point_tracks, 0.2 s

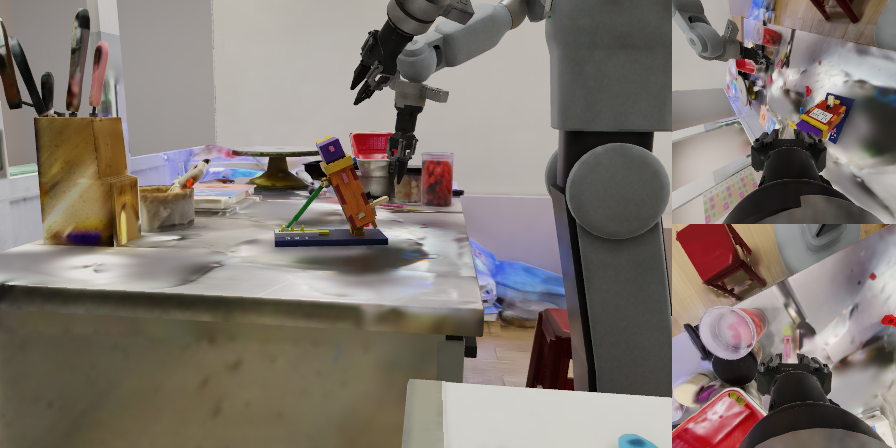R 148 -107 1564, -15 95 27, -57 14 -81, 35. L 37 -233 1123, -41 49 77, 14 87 -48, 34. Camera 236, 0 -98 -18
0: (404.3, 132.9, 1.532)
1: (401.2, 179.8, 1.586)
2: (390.3, 181.8, 1.542)
10: (388.6, 45.5, 1.031)
11: (359.1, 105.2, 1.110)
12: (354.3, 81.8, 1.136)

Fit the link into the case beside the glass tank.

0: (404.4, 133.2, 1.533)
1: (401.4, 180.1, 1.588)
2: (390.6, 182.2, 1.544)
10: (390.4, 47.2, 1.027)
11: (360.5, 103.8, 1.113)
12: (355.7, 79.2, 1.135)
